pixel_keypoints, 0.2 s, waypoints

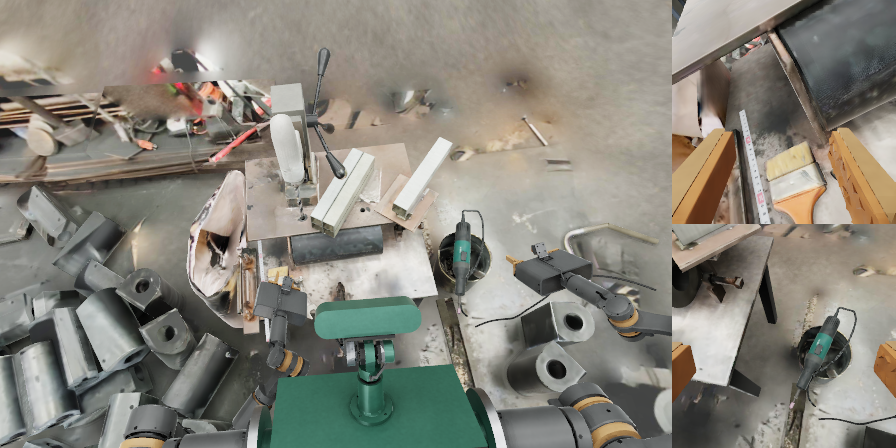R 490 81 1068, -27 -31 91, 95 -27 18, 69. L -155 159 1215, -3 -59 81, 92 30 25, 35. Camera 1333, -2 -45 -89

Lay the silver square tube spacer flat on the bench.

R720575500670554499701538501 L447623498459578492446569490
